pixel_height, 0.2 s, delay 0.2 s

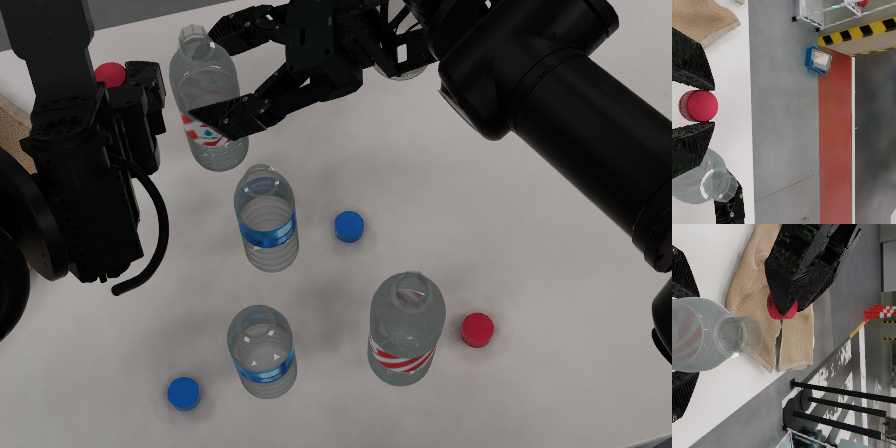R -133 703 458, -88 47 -1, -1 0 100, 59. L -195 634 425, -17 61 78, 98 0 21, 30. Camera 824, 0 91 41, 100 0 0

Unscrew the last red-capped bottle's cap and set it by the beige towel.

R195088122500500500492 L109119137499512500488
